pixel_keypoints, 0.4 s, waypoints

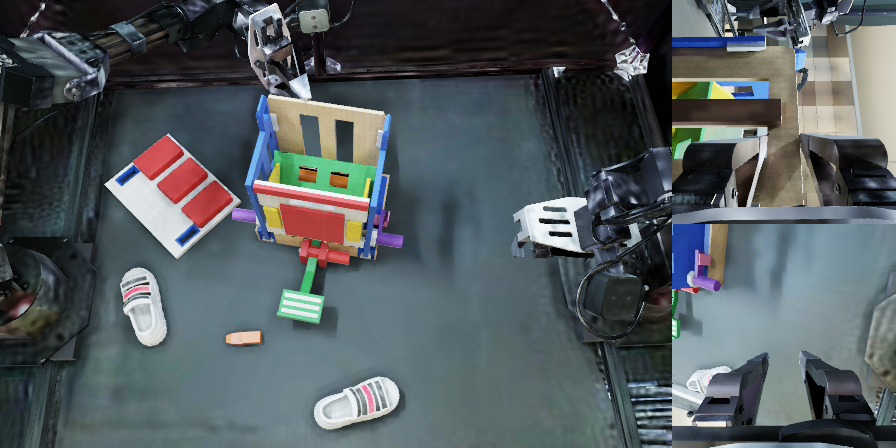R 257 31 694, -28 38 88, 96 5 29, 29. L -42 -170 732, 57 74 -35, -3 -41 -91, 24. Camera 837, -1 -39 -92

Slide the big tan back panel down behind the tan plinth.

R762481500678535499713537501 L426237499471310513473323483
